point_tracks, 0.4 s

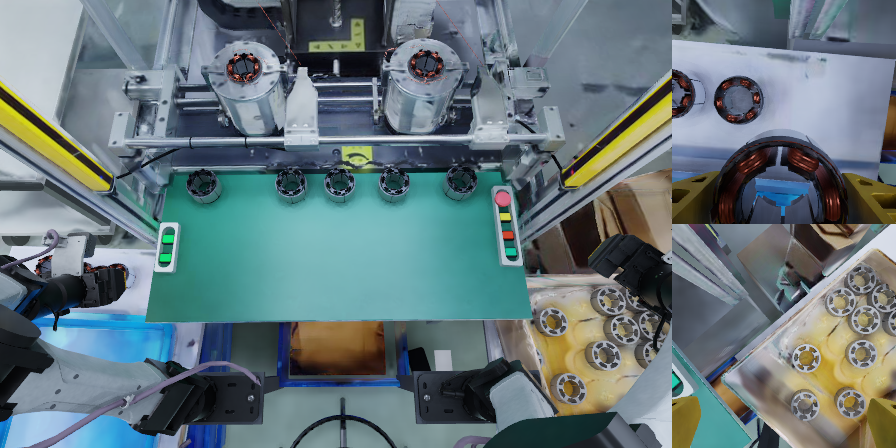R 442 78 591, 29 -2 96, 77 60 -22, 85. L -457 111 780, 3 -4 100, 100 -7 -3, 60. Camera 944, -1 -34 -94
0: (679.9, 291.4, 0.476)
1: (603.8, 254.8, 0.603)
2: (670.6, 300.0, 0.579)
10: (55.4, 294.6, 0.660)
11: (120.6, 279.7, 0.779)
12: (80.4, 282.4, 0.781)

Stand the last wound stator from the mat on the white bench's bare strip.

0: (679.7, 291.5, 0.476)
1: (603.7, 254.7, 0.603)
2: (670.7, 300.1, 0.579)
10: (65.9, 294.6, 0.713)
11: (116.3, 278.6, 0.832)
12: (97.6, 278.5, 0.833)
